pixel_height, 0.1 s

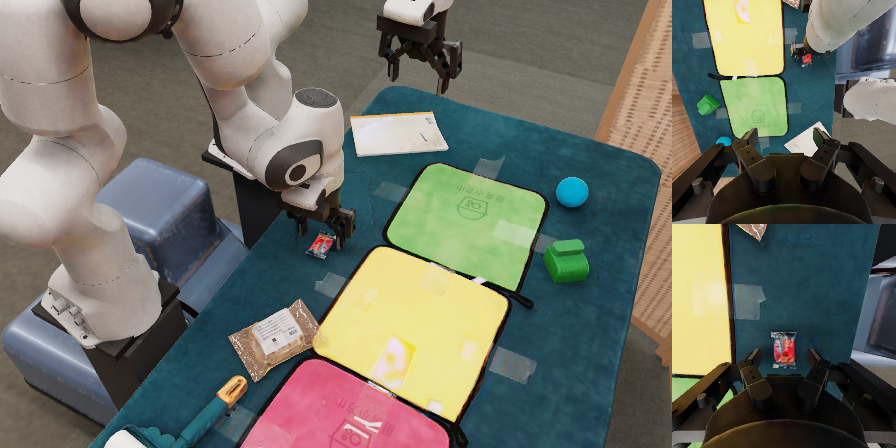R -29 873 803, 1 100 0, -90 1 43, 72. L 145 594 916, 2 100 2, -86 1 52, 85. Camera 904, 0 72 69, 100 0 0

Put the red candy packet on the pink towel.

R322240021500500500501
